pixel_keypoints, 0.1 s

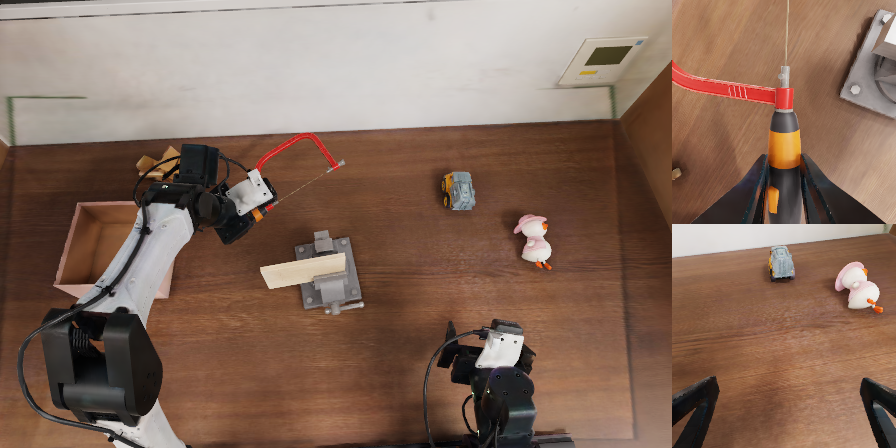R 255 193 739, 12 -58 81, 99 13 -5, 100. L -178 -12 837, 29 8 96, 56 80 -23, 24. Camera 868, -1 -44 -90

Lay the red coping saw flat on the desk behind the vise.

R654752500 L395479542426495541421482534
